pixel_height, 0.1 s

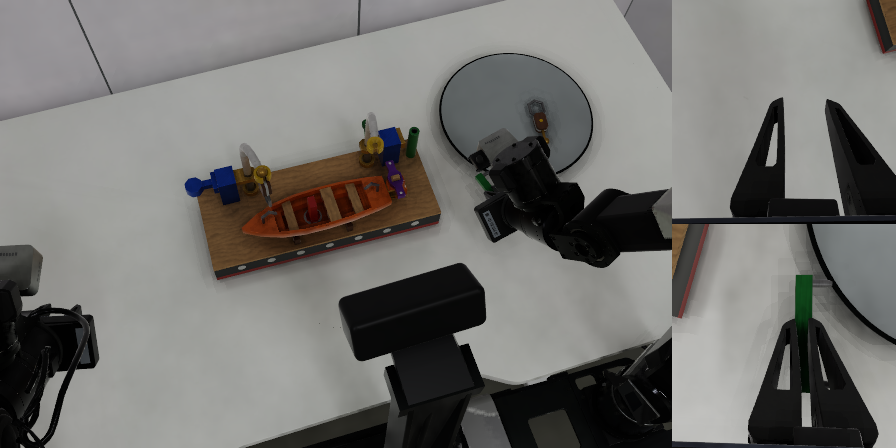R 215 861 481, -22 74 64, 86 -17 49, 9. L -286 717 259, -3 71 70, 100 0 5, 28. Camera 902, 0 89 45, 100 0 0

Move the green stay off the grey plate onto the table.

R486215043500488505491 L061312185500500500501
